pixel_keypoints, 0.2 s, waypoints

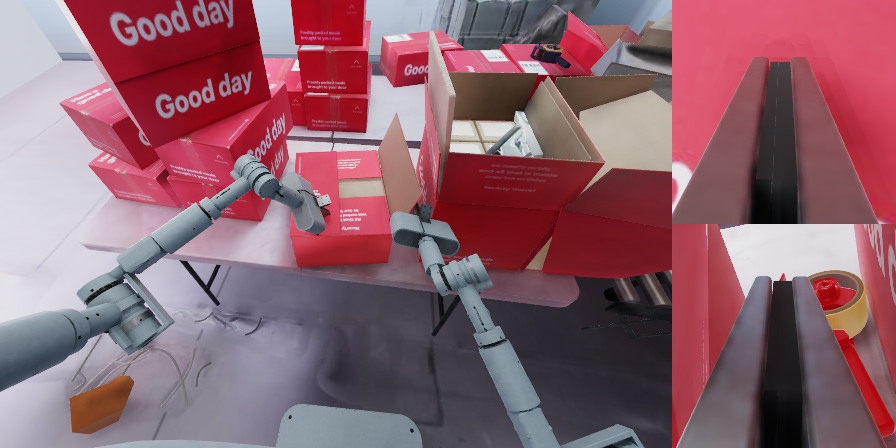R 221 -48 824, 5 -53 85, 97 22 8, 0. L -35 -32 883, 36 15 92, 34 90 -28, 0. Base. Head 6 50. Camera 861, -3 -64 -77

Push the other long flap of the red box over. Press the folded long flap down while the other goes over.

R579506492568471493574473493 L471473502490489501487480501
